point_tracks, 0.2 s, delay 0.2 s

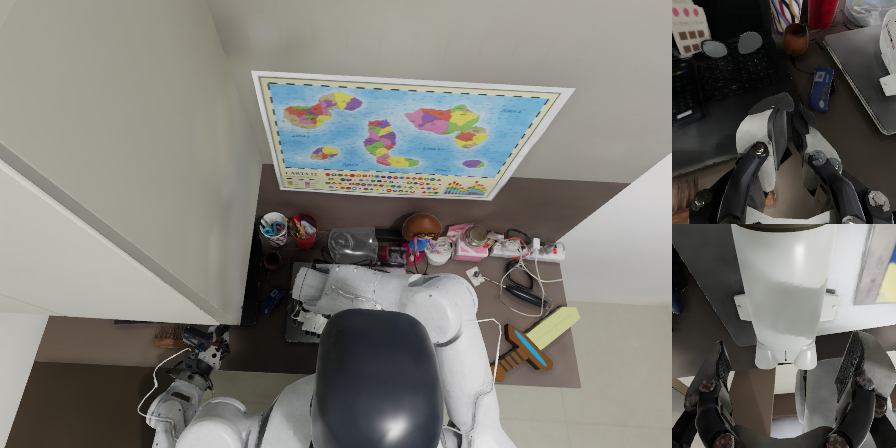R -49 252 1168, -2 41 91, 96 25 -9, 95. L -304 283 1116, 33 -70 64, 94 32 -13, 0. Camera 1277, 1 -41 -91
0: (318.0, 302.0, 1.058)
1: (299.7, 306.3, 1.173)
2: (338.2, 316.9, 1.163)
10: (201.8, 367.3, 1.039)
11: (228.6, 328.3, 1.114)
12: (222.0, 325.7, 1.117)

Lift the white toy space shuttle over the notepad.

0: (318.3, 304.5, 1.081)
1: (299.9, 308.5, 1.195)
2: (338.4, 319.2, 1.185)
